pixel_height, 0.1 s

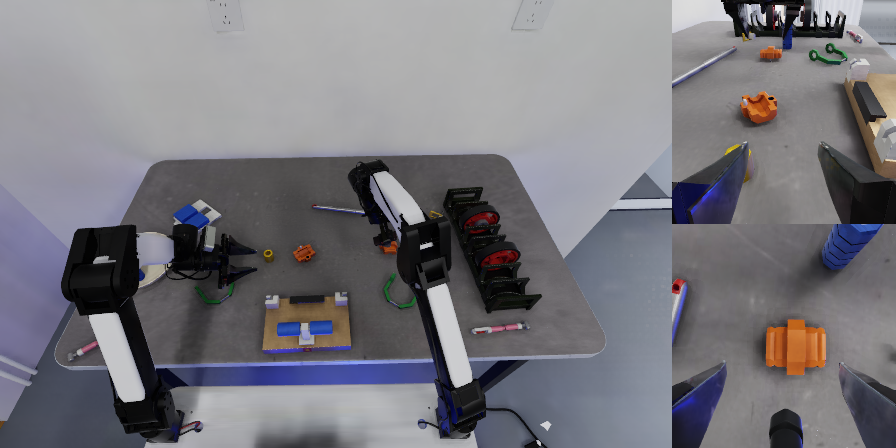R 141 751 599, 32 95 7, 11 4 -99, 81. L -226 746 499, 95 28 16, 17 1 -99, 52. Camera 815, 0 76 64, 100 0 0

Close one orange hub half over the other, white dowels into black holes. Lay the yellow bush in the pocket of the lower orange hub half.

R386235057497501498499 L252256075498477497499
